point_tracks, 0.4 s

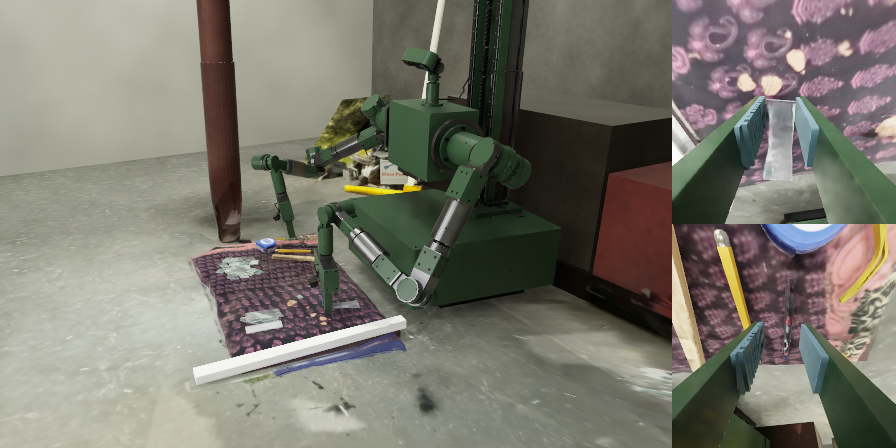R -169 33 2243, 20 91 38, -19 -34 92, 32. L -26 237 1751, 2 92 39, -21 -37 90, 26. Camera 861, 0 -94 -34
0: (284.1, 203.7, 2.198)
1: (292.2, 235.3, 2.219)
2: (290.5, 230.4, 2.267)
10: (326.2, 267.7, 1.704)
11: (325.6, 300.1, 1.771)
12: (328.7, 307.8, 1.730)

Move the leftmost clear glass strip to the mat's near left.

10: (327.8, 274.7, 1.712)
11: (327.6, 307.7, 1.773)
12: (329.7, 313.3, 1.744)
